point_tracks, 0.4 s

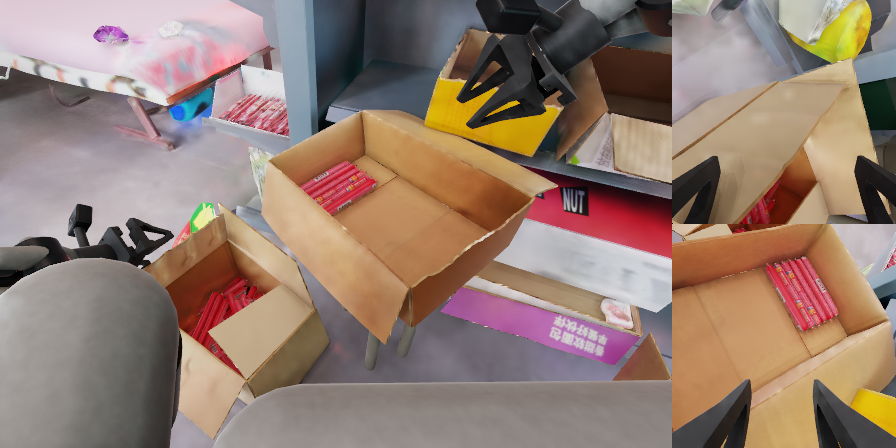R 169 -144 412, -60 40 69, -14 -90 41, 39. L -339 49 625, 40 -12 91, 66 -65 -37, 86. Base. Camera 864, 0 -69 -72
0: (578.6, 29.6, 0.329)
1: (479.5, 126.5, 0.400)
2: (464.9, 90.1, 0.424)
10: (87.0, 264.9, 0.516)
11: (169.0, 232.0, 0.605)
12: (143.4, 267.1, 0.645)
base: (0.000, 0.000, 0.000)

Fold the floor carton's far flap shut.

0: (578.6, 29.6, 0.329)
1: (479.6, 126.8, 0.400)
2: (464.8, 89.8, 0.425)
10: (106.8, 274.0, 0.512)
11: (189.5, 247.9, 0.605)
12: (158.0, 281.1, 0.639)
